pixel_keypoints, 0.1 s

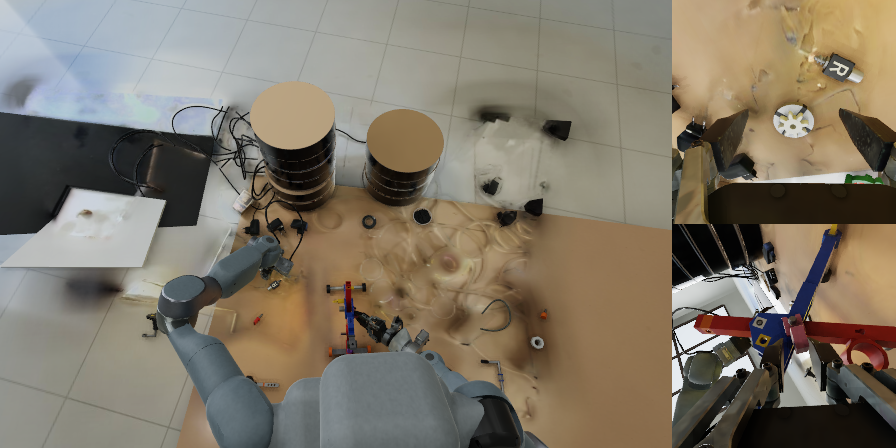R 73 316 1326, -73 -41 55, 3 79 61, 24. L -241 165 1489, -6 25 97, -47 84 -25, 83. Camera 1517, 0 -40 -92

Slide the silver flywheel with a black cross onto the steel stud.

R548665500521627498521642502 L433550508425576503440539509
